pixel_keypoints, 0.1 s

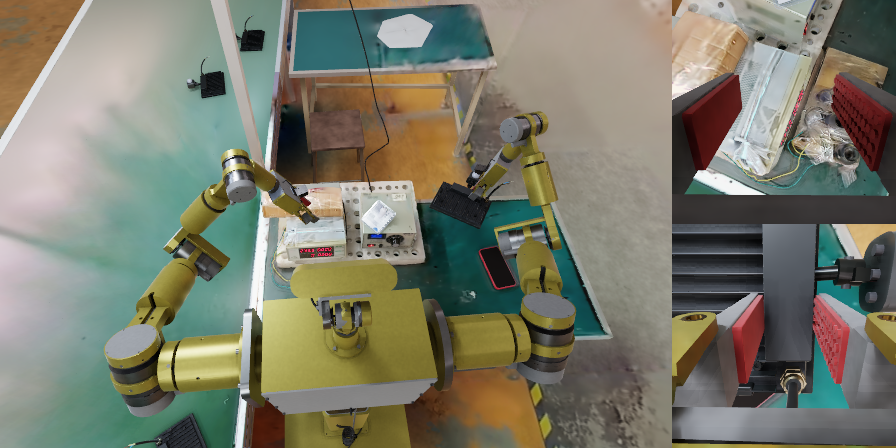R 477 -109 1322, -15 45 88, 50 -73 46, 30. L -76 -38 1160, 43 30 85, 42 77 -48, 55. Camera 1323, -2 -53 -85

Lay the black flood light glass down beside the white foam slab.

R662433532643462536644457525 L455460499481497497470467501
